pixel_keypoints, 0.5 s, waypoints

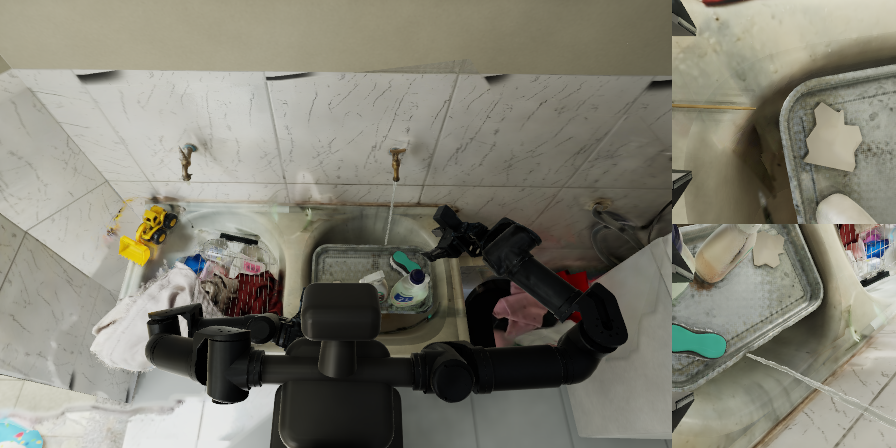R 286 63 1250, -52 11 85, 52 -75 41, 79. L -85 334 1274, 9 20 98, 97 22 -13, 95. Camera 1326, 0 -49 -87

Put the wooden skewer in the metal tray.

R622526500584551498600510501 L469663530482663531468658523
